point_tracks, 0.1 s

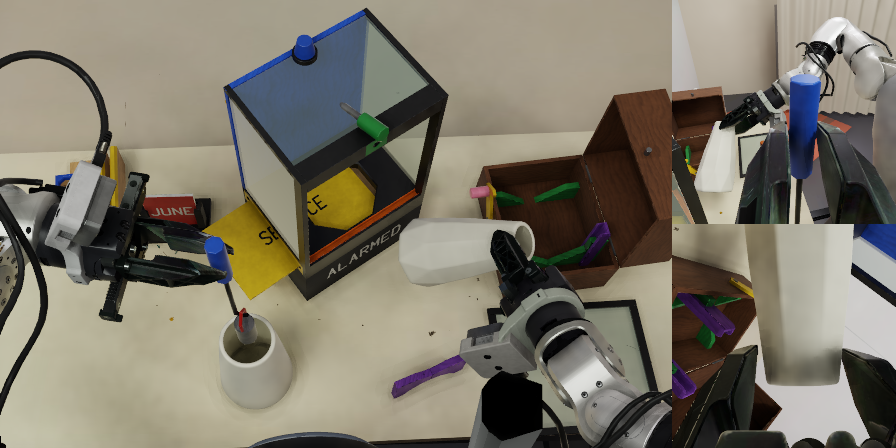R 175 29 786, -18 -57 80, -62 -57 -54, 47. L -92 28 594, 99 15 -7, -17 89 -43, 14. Camera 875, 1 -44 -90
0: (559.5, 334.9, 0.690)
1: (527.4, 270.7, 0.804)
2: (493.8, 234.2, 0.768)
10: (62.1, 235.8, 0.603)
11: (209.3, 280.9, 0.587)
12: (219.8, 240.4, 0.601)

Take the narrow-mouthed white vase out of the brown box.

0: (555.2, 336.6, 0.693)
1: (508.6, 255.8, 0.791)
2: (494.0, 247.3, 0.779)
10: (62.2, 236.0, 0.603)
11: (211.5, 272.5, 0.590)
12: (217.7, 248.5, 0.598)
